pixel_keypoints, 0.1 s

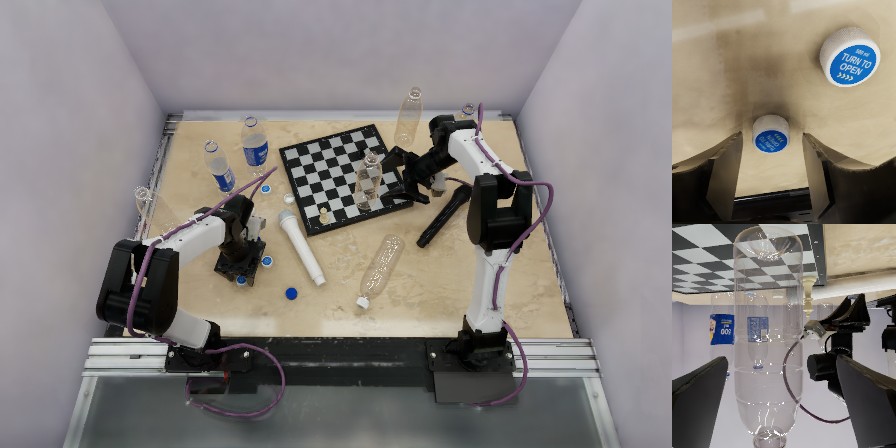R 125 -110 1009, -66 39 64, 7 89 -46, 88. L -242 138 1002, 4 45 89, 97 18 -14, 50. Camera 968, -1 -47 -88

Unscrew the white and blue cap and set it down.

R585424436553432462566492468 L390550485417584484388574484
